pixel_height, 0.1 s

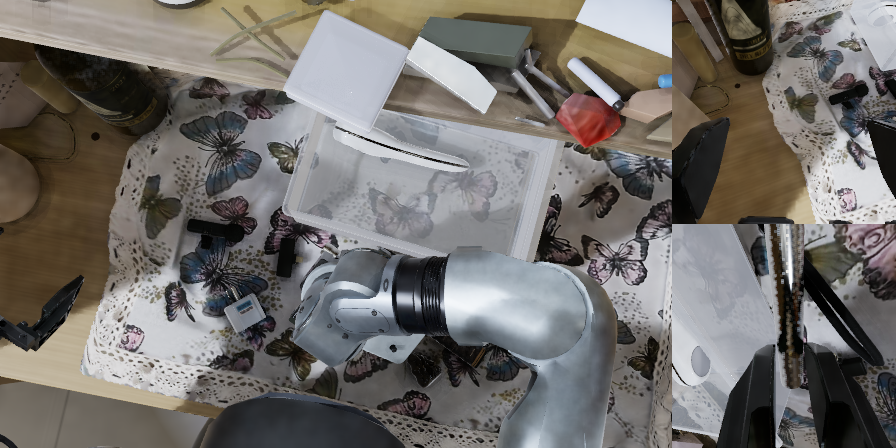R 9 769 74, 8 93 36, -60 34 -72, 14. L -270 668 68, 43 57 70, 86 0 -52, 82. Camera 832, 0 99 15, 100 0 0

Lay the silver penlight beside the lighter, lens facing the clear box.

R356279118499504501486 L034262164
